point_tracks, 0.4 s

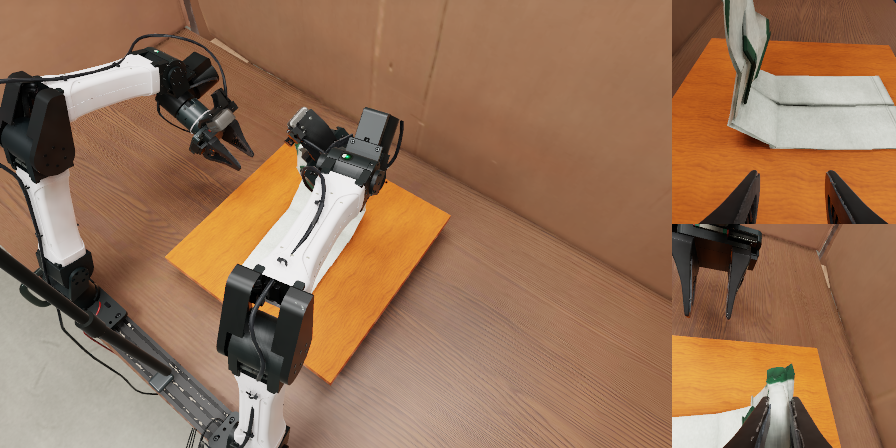R -50 -133 835, -53 -34 78, 64 -76 10, 12. L -188 -132 917, 74 66 14, -53 70 -47, 36. Camera 917, 0 -53 -85
0: (344.2, 166.8, 0.742)
1: (302.9, 157.4, 0.834)
2: (314.1, 144.4, 0.837)
10: (195.2, 116.6, 0.900)
11: (233.2, 167.0, 0.904)
12: (250.7, 149.4, 0.930)

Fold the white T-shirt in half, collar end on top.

0: (297.5, 227.2, 0.701)
1: (261.1, 202.1, 0.789)
2: (267.2, 192.3, 0.788)
10: (195.2, 116.5, 0.900)
11: (233.2, 166.9, 0.904)
12: (250.8, 149.2, 0.930)
